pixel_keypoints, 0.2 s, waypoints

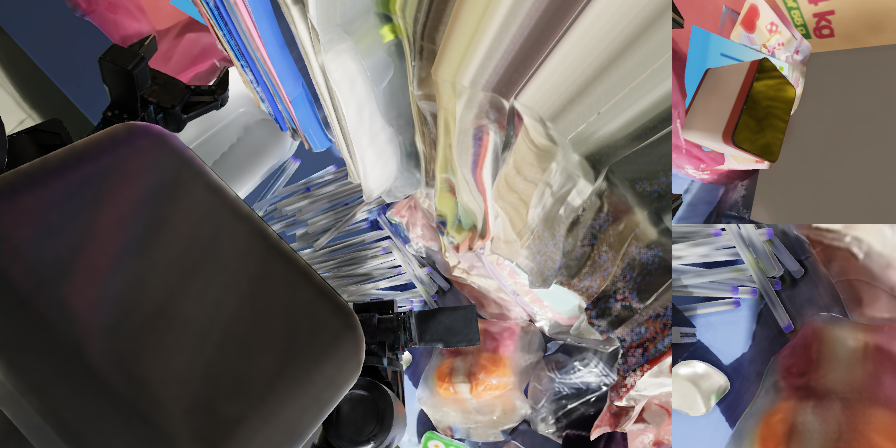R 72 153 878, 19 15 97, 7 98 -16, 0. L -196 -242 852, 39 -79 46, 91 41 -8, 107. Camera 929, 0 -17 -98

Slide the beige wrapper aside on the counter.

R542668521550655518551676518 L308312520400261510326193510
